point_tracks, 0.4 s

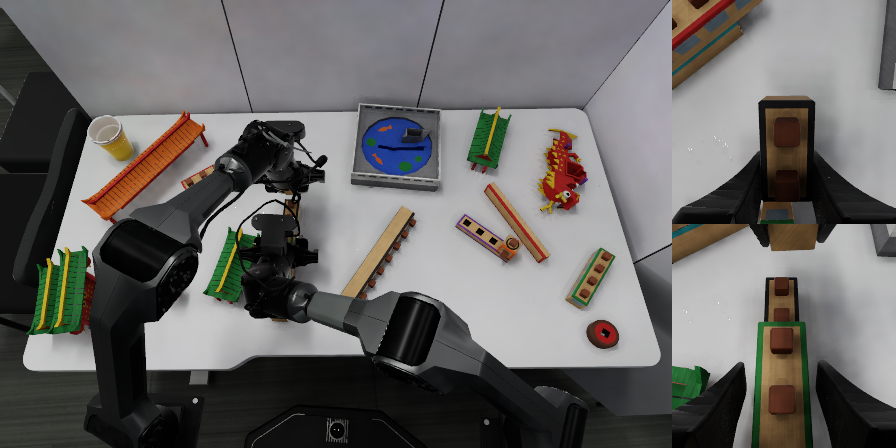R -101 33 876, 5 -32 95, 100 4 -4, 51. L -88 -75 877, 7 21 97, 100 2 -8, 31. Camera 852, -2 -42 -91
0: (274.6, 264.9, 0.763)
1: (268.1, 239.6, 0.877)
2: (303.2, 241.1, 0.875)
10: (280.7, 166.2, 0.760)
11: (305.1, 186.8, 0.875)
12: (279.9, 186.3, 0.879)

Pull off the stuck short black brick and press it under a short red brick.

0: (275.0, 266.9, 0.763)
1: (269.0, 241.9, 0.879)
2: (304.3, 243.5, 0.875)
10: (277.7, 163.9, 0.752)
11: (294.8, 184.6, 0.868)
12: (284.8, 184.7, 0.870)
